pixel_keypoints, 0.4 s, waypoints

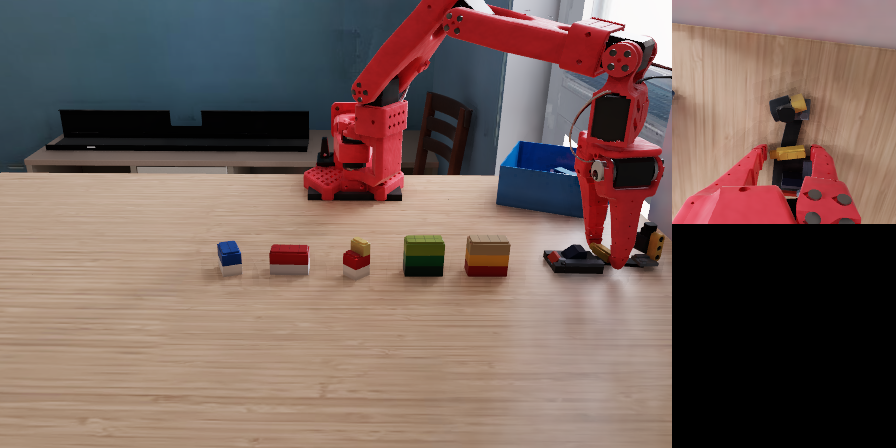R 227 16 539, 1 92 39, 10 39 -92, 33. Camera 245, 0 -92 -40

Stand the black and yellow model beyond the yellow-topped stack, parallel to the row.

R797299483759500475781528500
